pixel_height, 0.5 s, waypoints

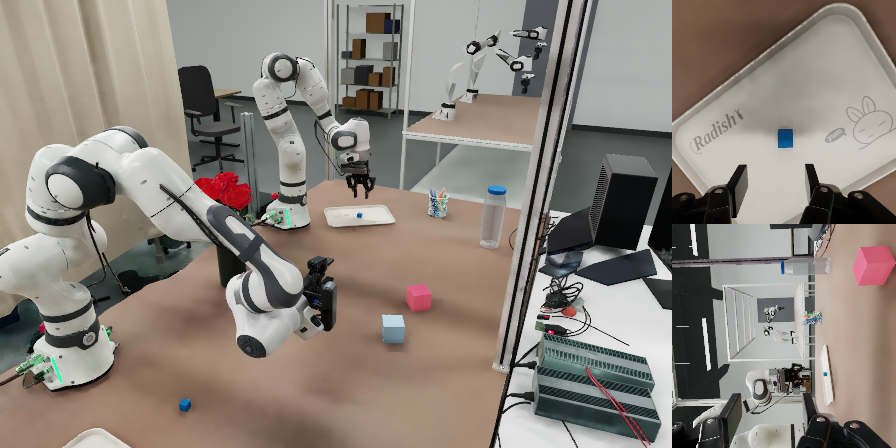R -19 619 1069, 45 0 89, -1 100 0, 55. L 116 751 1976, 5 100 -1, -90 5 43, 52. Camera 862, 0 41 91, 100 0 0

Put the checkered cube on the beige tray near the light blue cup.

R329270243500500500499 L360196110500499502499
